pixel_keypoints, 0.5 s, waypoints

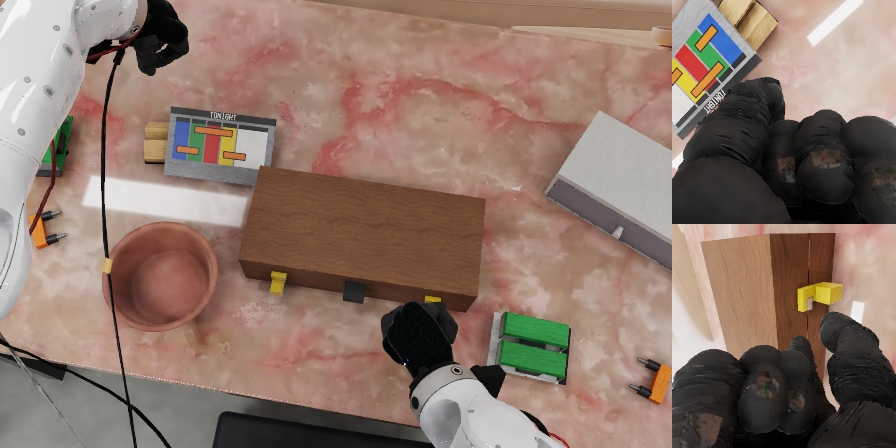R 117 135 878, 22 10 97, 58 79 -21, 22, tips 13 -130 196, 9 -165 196, 8 -122 129, 21 -120 123, 31 -118 111. L -255 -224 948, 5 68 73, 15 -73 67, 0, tips 8 135 180, -2 150 181, -1 122 126, 9 123 120, 18 125 100. Camera 957, 0 -38 -93

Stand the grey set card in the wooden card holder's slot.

R577657500578632499595666501 L387234555388309568393350547t480482511i490521512
